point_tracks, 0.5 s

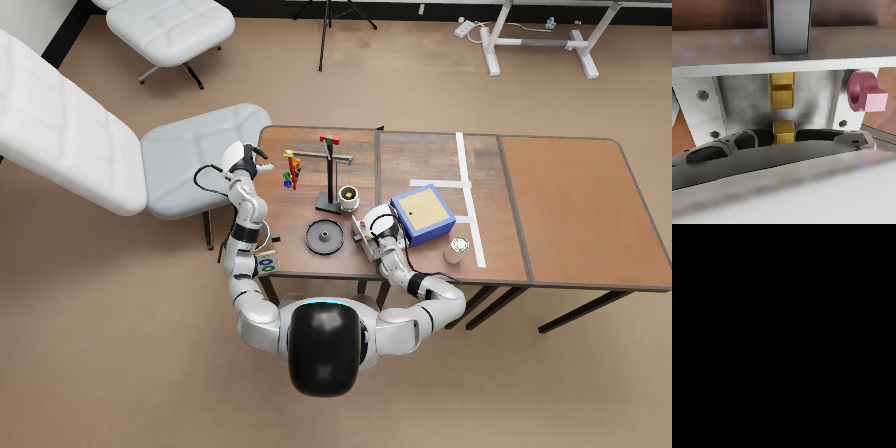R 154 25 1186, 21 26 94, -39 -86 33, 17, tips -19 120 167, -20 148 171, -20 111 95, -39 113 88, -57 125 83. L -195 -180 1062, 62 -8 78, -55 -76 36, 21, tips 5 118 168, 5 151 171, 13 112 98, 34 115 95, 53 125 92. Camera 1067, 0 -49 -87
0: (380.5, 221.6, 1.073)
1: (386.5, 236.8, 1.180)
2: (381.6, 226.7, 1.192)
3: (-0.019, 0.120, 0.167)
4: (-0.020, 0.148, 0.171)
5: (-0.020, 0.111, 0.095)
6: (-0.039, 0.113, 0.088)
7: (-0.057, 0.125, 0.083)
10: (233.0, 158.9, 0.968)
11: (264.7, 156.3, 1.069)
12: (271.5, 166.1, 1.054)
13: (0.005, 0.118, 0.168)
14: (0.005, 0.151, 0.171)
15: (0.013, 0.112, 0.098)
16: (0.034, 0.115, 0.095)
17: (0.053, 0.125, 0.092)

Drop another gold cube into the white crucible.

0: (380.9, 216.5, 1.043)
1: (386.1, 231.0, 1.152)
2: (382.9, 224.6, 1.160)
10: (233.1, 158.8, 0.968)
11: (264.4, 155.7, 1.070)
12: (272.0, 166.7, 1.054)
13: (0.005, 0.119, 0.168)
